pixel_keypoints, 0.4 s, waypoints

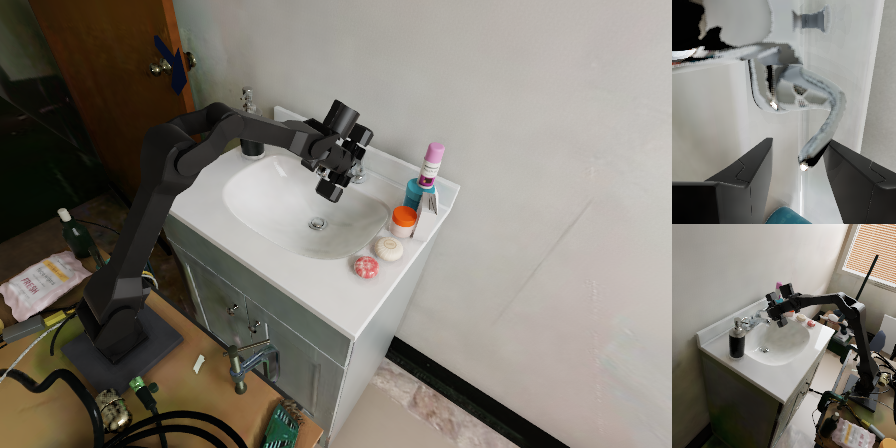R 50 -138 881, 44 8 89, 47 -87 -16, 29. Camera 574, 9 -72 -69

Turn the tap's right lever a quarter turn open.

R495396472506444481527387471
